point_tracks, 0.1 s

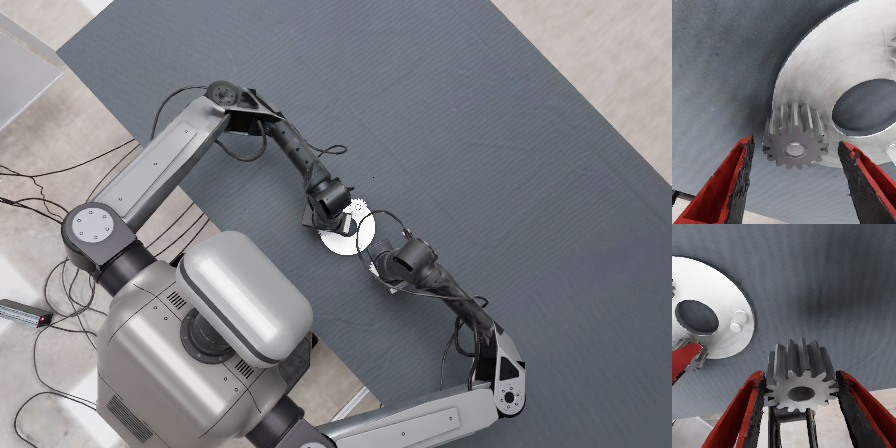R 92 100 1183, -19 14 97, 47 88 -4, 42. L -25 11 1266, -5 24 97, 98 21 0, 55. Camera 1303, 1 -4 -100
0: (392.7, 265.2, 1.066)
1: (370.7, 256.5, 1.184)
2: (383.7, 281.1, 1.182)
10: (327.2, 215.4, 1.149)
11: (340.9, 231.7, 1.266)
12: (310.2, 225.1, 1.266)

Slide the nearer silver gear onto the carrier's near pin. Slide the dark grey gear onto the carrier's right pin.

0: (389.1, 259.5, 1.068)
1: (368.9, 253.9, 1.186)
2: (379.2, 273.3, 1.184)
10: (327.9, 213.8, 1.135)
11: (341.6, 230.2, 1.252)
12: (310.1, 223.9, 1.251)
